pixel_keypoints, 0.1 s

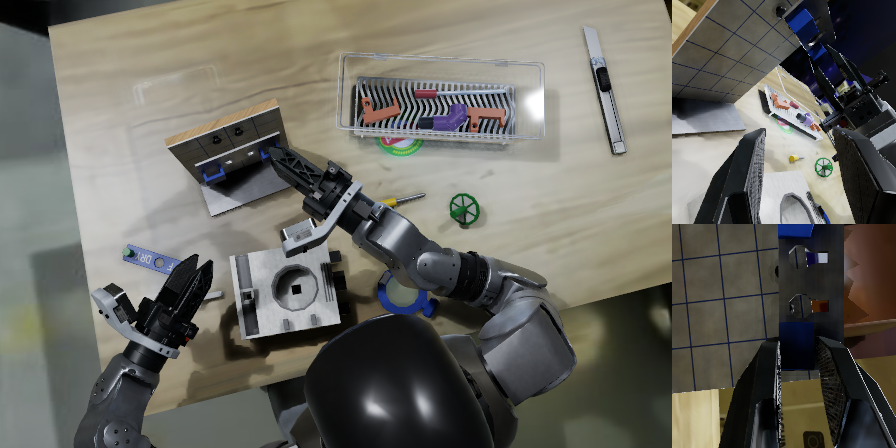R -73 -81 785, -81 -58 6, 9 -23 -97, 18. L -166 48 784, 47 -86 21, 60 14 -79, 36. Camera 931, 0 -17 -99

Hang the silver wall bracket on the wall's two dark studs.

R516482502437398494436390515 L307701499367569508346559501
